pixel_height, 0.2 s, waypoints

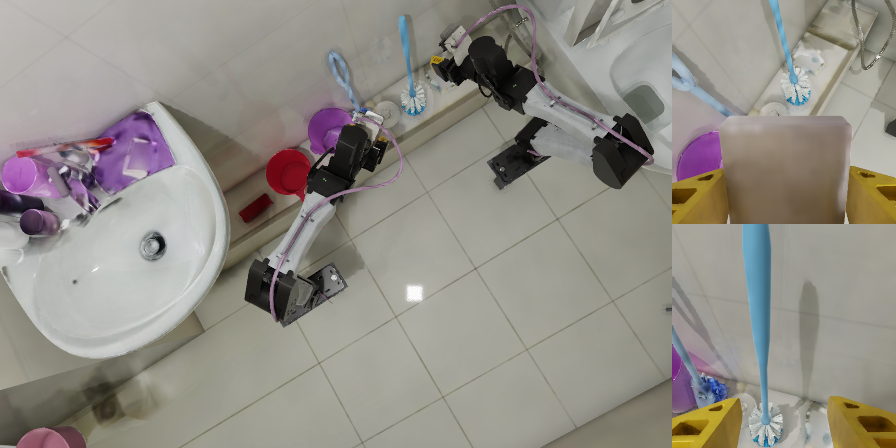R 64 1242 526, -63 49 60, 69 0 73, 44. L -114 1230 325, 26 71 65, 90 6 -43, 54. Camera 1665, -16 98 9, 99 16 0

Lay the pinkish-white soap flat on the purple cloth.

R443052423500500500501 L348125500506487498495
